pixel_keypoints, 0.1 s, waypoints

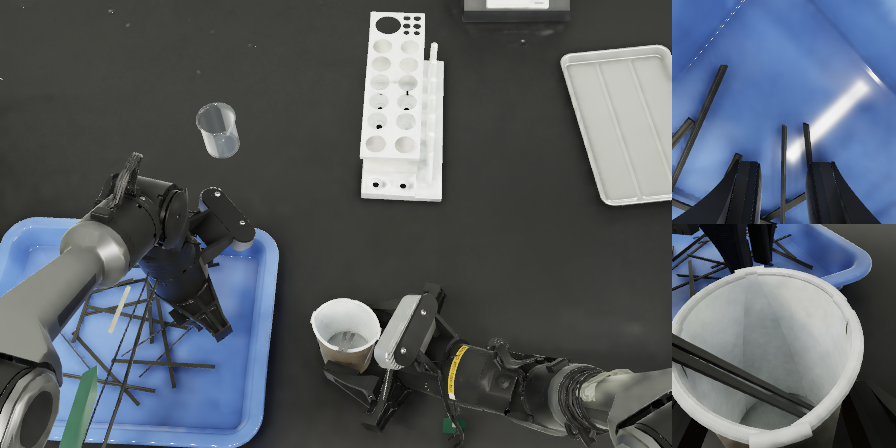R 17 127 865, -80 -14 58, 45 -78 43, 54. L -165 92 919, 3 47 88, 63 68 -39, 21. Camera 862, -4 -48 -87

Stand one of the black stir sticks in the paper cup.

R615719500501720501530638499 L336556509366639509351611505
